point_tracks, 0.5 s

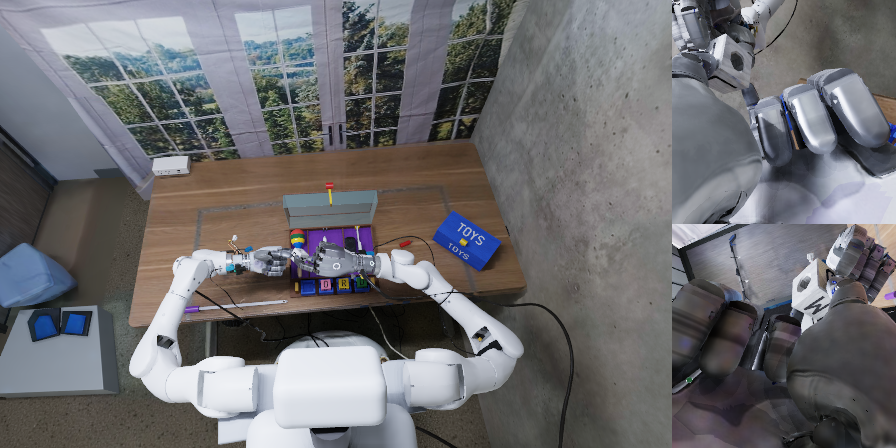R -99 101 1161, -73 -29 62, 60 17 78, 34, tips -46 -145 242, -43 -188 242, -15 -141 140, 8 -146 132, 23 -149 128. L -131 103 1181, 78 18 -61, 58 17 80, 33, tips -63 140 232, -63 182 232, -27 144 136, -6 144 133, 13 147 129. Camera 1353, 0 -51 -86
0: (332.1, 271.4, 1.086)
1: (297.6, 256.1, 1.140)
2: (309.4, 258.0, 1.182)
3: (-0.046, -0.145, 0.242)
4: (-0.043, -0.188, 0.242)
5: (-0.015, -0.141, 0.140)
6: (0.008, -0.146, 0.132)
7: (0.023, -0.149, 0.128)
10: (267.8, 248.7, 1.254)
11: (299.2, 258.0, 1.202)
12: (287.8, 256.3, 1.160)
13: (-0.063, 0.140, 0.232)
14: (-0.063, 0.182, 0.232)
15: (-0.027, 0.144, 0.136)
16: (-0.006, 0.144, 0.133)
17: (0.013, 0.147, 0.129)

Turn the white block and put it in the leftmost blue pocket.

0: (332.0, 271.0, 1.087)
1: (301.3, 256.4, 1.154)
2: (305.7, 257.1, 1.169)
10: (267.7, 248.7, 1.254)
11: (300.9, 258.2, 1.209)
12: (285.9, 256.0, 1.154)
13: (-0.066, 0.134, 0.233)
14: (-0.065, 0.186, 0.233)
